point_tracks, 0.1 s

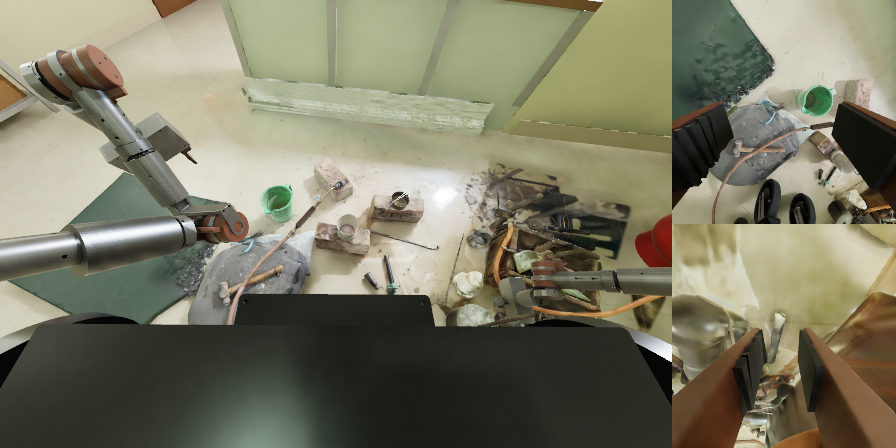R 645 305 845, 24 40 89, 5 -92 39, 24. L -443 -162 616, 0 20 98, 78 -62 12, 72. Base. Camera 930, 1 -48 -88
0: (517.9, 300.1, 0.739)
1: (503.8, 308.8, 0.837)
2: (501.0, 296.8, 0.854)
10: (142.2, 142.8, 0.498)
11: (193.3, 157.2, 0.622)
12: (165.1, 176.3, 0.610)
base: (0.000, 0.000, 0.000)

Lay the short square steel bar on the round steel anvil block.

0: (517.7, 301.0, 0.743)
1: (503.6, 309.4, 0.841)
2: (500.9, 297.7, 0.858)
10: (142.3, 142.8, 0.498)
11: (193.3, 157.2, 0.622)
12: (165.1, 176.2, 0.610)
